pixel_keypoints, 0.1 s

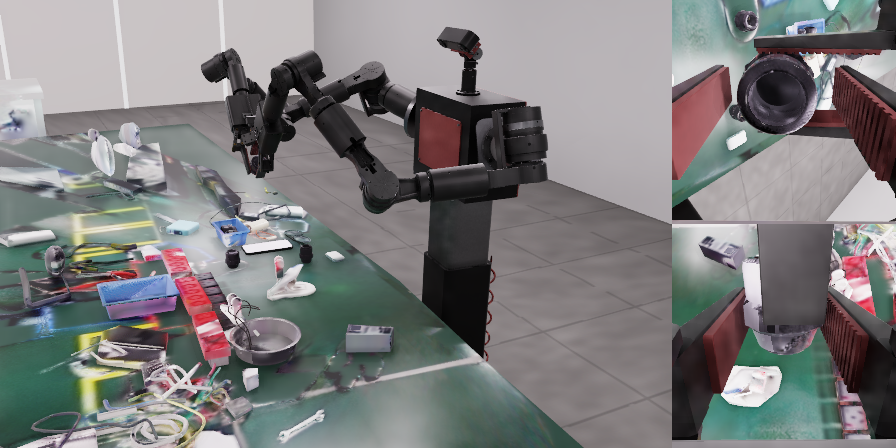R -205 -149 1796, 24 89 -39, -94 12 -31, 42. L -204 -157 1781, -24 43 87, -25 -89 37, 61. Camera 846, 0 -94 -34

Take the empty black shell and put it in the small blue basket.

R414359500431414498414417502 L430368492419384494426428492
